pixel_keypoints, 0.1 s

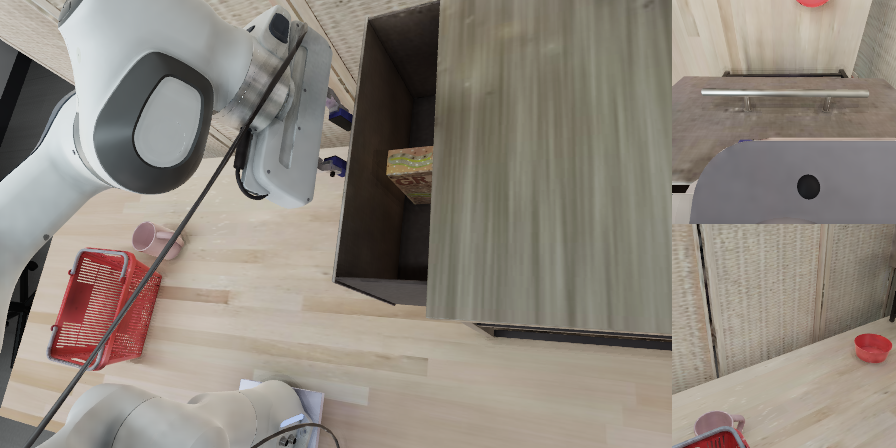R 11 -97 542, 68 27 68, 12 -96 27, 51. Camera 869, -40 -30 -87

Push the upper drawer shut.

R470301449542419453548333457
